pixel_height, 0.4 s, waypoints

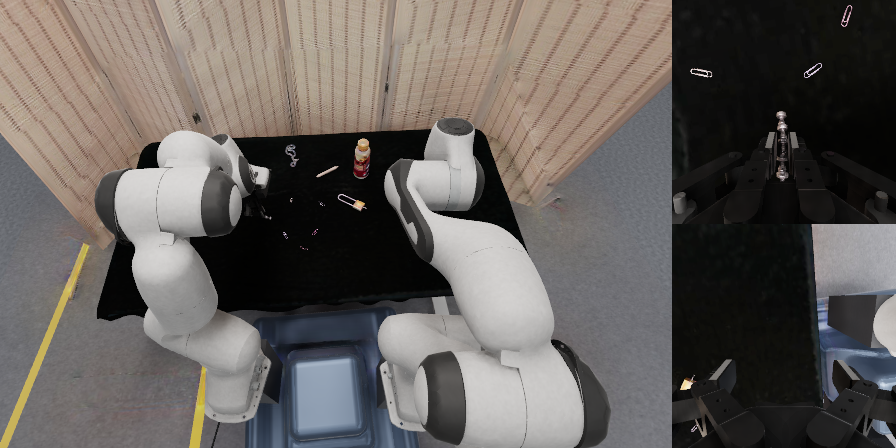R 230 843 509, 2 100 -5, -5 -5 -100, 85. L -259 1049 677, 18 98 -3, -8 -2 -100, 11. Camera 1131, 0 86 51, 100 0 0

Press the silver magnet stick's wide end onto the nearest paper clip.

L276217101505497564489
